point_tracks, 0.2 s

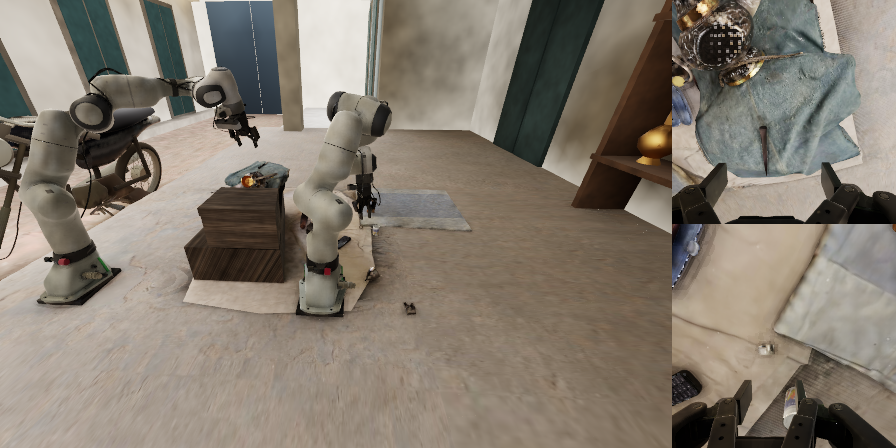R 155 -38 1442, 8 96 26, 89 -18 42, 45. L -434 -384 1362, 9 69 72, -95 -15 27, 88. Camera 745, 0 -87 -49
0: (364.3, 194.2, 1.411)
1: (360.1, 217.9, 1.429)
2: (370.6, 215.8, 1.456)
10: (240.4, 123.6, 1.276)
11: (239.3, 145.8, 1.376)
12: (258.1, 147.5, 1.347)

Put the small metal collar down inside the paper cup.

0: (362.9, 194.9, 1.398)
1: (357.9, 218.2, 1.427)
2: (368.1, 215.8, 1.455)
